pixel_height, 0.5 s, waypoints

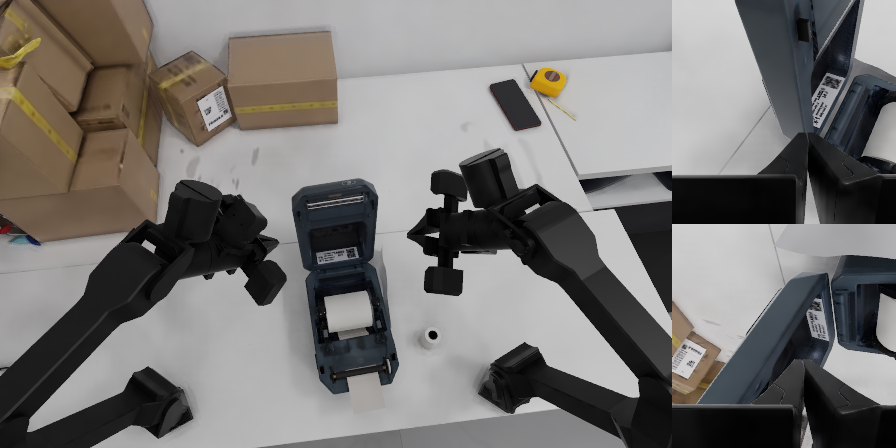R 125 616 314, -55 77 33, -10 33 -94, 0. L -111 623 302, 58 68 45, 63 -2 -78, 0. Camera 851, 0 88 48, 100 1 0

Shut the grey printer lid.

R405219236502503506500 L274231235499500501500
